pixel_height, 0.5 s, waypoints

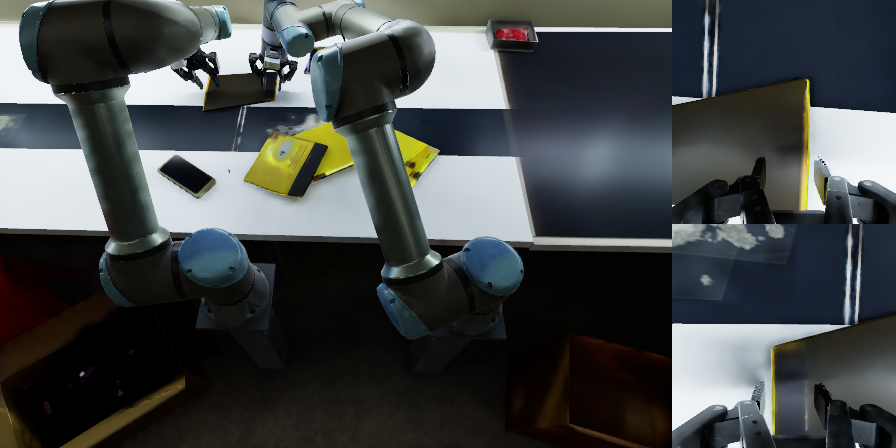R -211 944 1010, -22 97 1, -97 -22 3, 48. L -399 940 1012, 23 97 0, -97 23 -2, 48. Camera 970, -1 87 49, 100 2 0

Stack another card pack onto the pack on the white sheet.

R271085022500500500499 L209085024500500500499
